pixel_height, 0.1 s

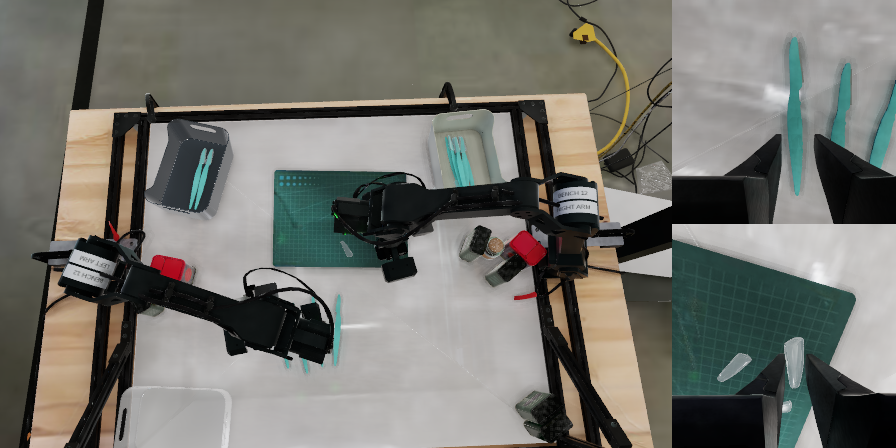R 106 969 220, 1 100 -1, 25 -1 -97, 12. L -108 977 43, -2 100 0, 98 2 22, 20. Camera 1017, 1 97 26, 100 -1 0

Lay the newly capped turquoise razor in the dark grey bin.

R384243048500500500488 L278331040500500500501
